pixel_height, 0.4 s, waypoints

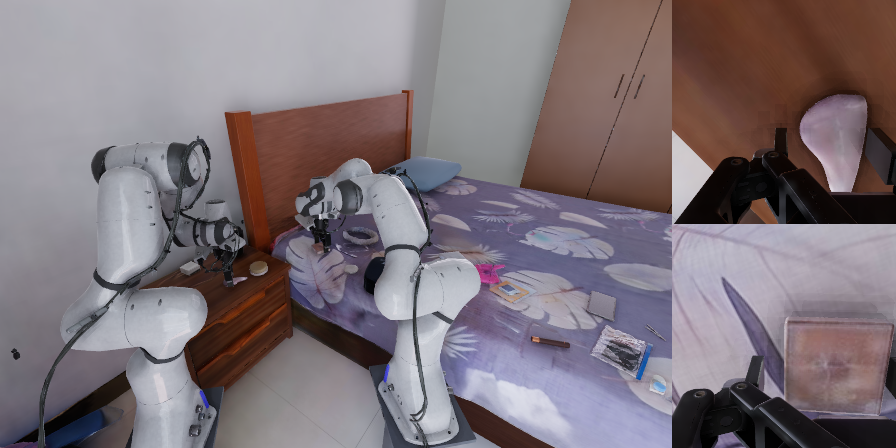R -69 761 1266, 1 100 -3, -49 3 87, 89. L -427 770 1034, 1 100 1, -29 0 96, 62. Camera 794, 0 45 89, 100 0 0

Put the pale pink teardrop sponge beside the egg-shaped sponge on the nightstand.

R321250023503500501501 L231282008499500501499
